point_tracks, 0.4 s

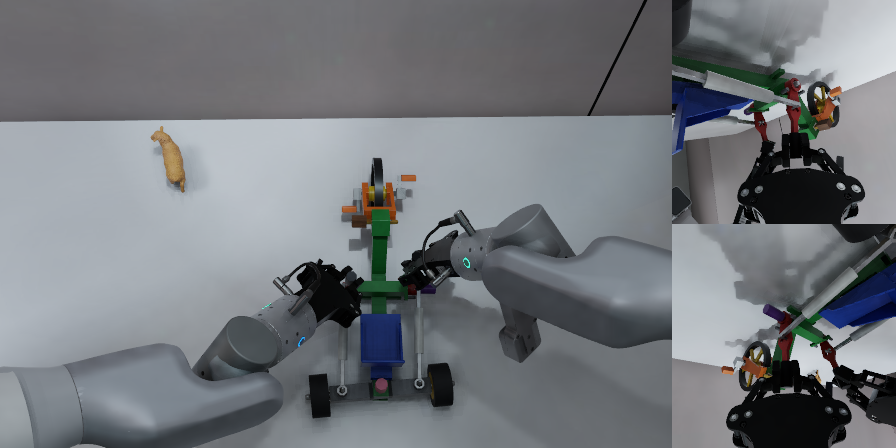R 104 50 1016, -37 9 92, -72 60 -35, 13. L 16 73 1004, 46 -25 85, -70 -70 17, 13. Camera 1052, 0 -44 -90
0: (464.9, 257.4, 0.905)
1: (425.4, 254.4, 1.021)
2: (407.8, 270.4, 1.010)
10: (301.7, 313.1, 0.902)
11: (339.2, 271.6, 1.007)
12: (357.3, 289.9, 1.001)

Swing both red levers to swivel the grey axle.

0: (468.4, 292.9, 0.896)
1: (427.3, 268.8, 1.011)
2: (410.2, 285.3, 1.003)
10: (304.1, 279.1, 0.901)
11: (342.0, 256.5, 1.011)
12: (358.5, 272.3, 1.002)
